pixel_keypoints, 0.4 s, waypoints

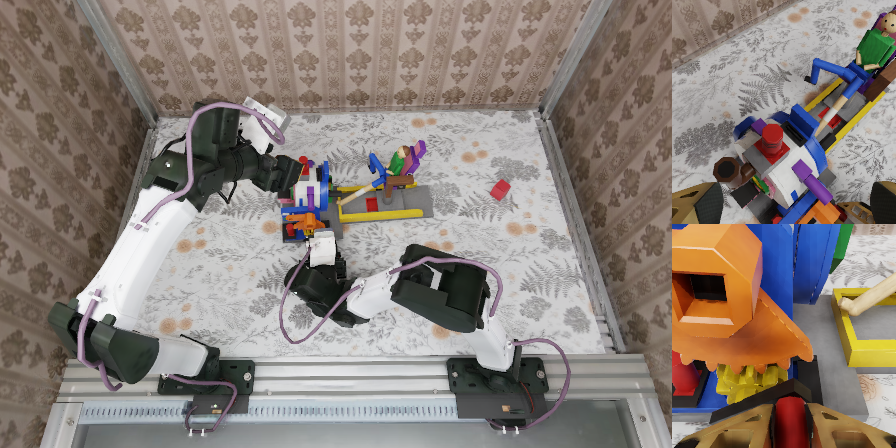R -34 43 994, -7 -69 72, 100 -7 2, 14. L -102 -126 799, 53 -22 82, 77 52 -36, 68. Camera 948, -3 -49 -87

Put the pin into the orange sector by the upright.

R489593519482534519493533518 L400411500464418499428383501
